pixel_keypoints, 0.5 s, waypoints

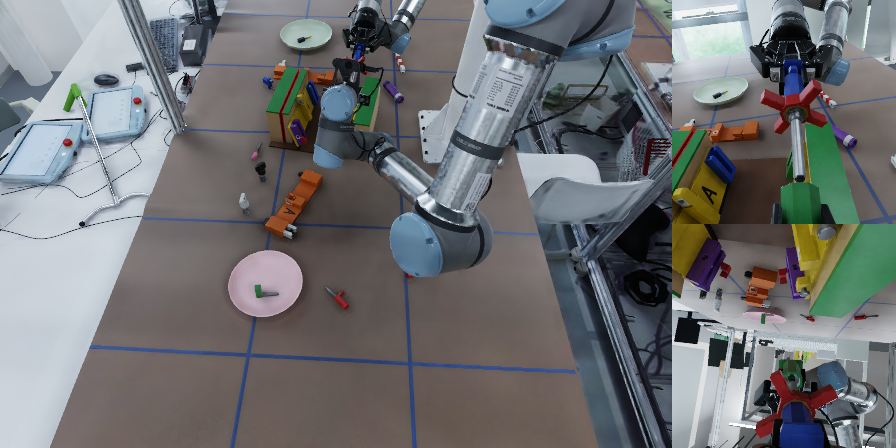R 71 -532 1302, -19 89 -41, 98 19 -4, 26. L 37 -383 1233, 11 -35 93, 98 19 -4, 31. Camera 1026, 0 -58 -82

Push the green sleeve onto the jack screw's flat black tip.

R528212496518252496525253497 L509312500516309500509307499
